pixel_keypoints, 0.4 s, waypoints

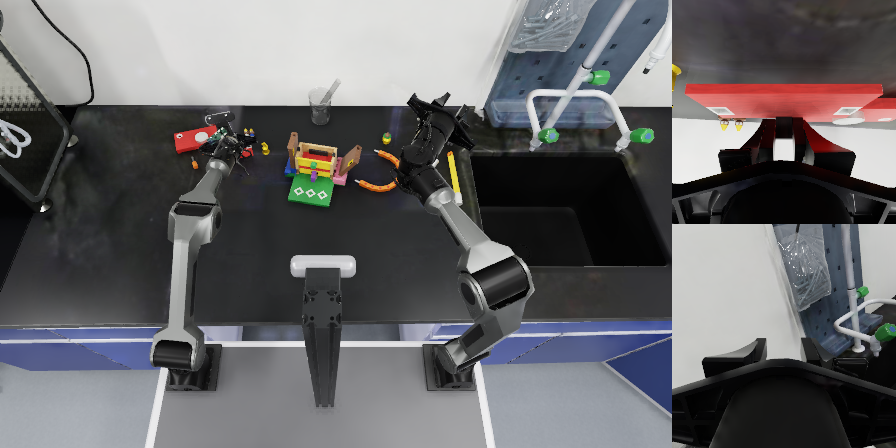R 251 -254 887, 48 -68 55, 80 59 3, 34. L -329 -257 1280, -21 -31 93, -96 22 -15, 16. Camera 1038, 2 -50 -87

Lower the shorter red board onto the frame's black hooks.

R596371500605311500627336500 L412339399412323403419323400
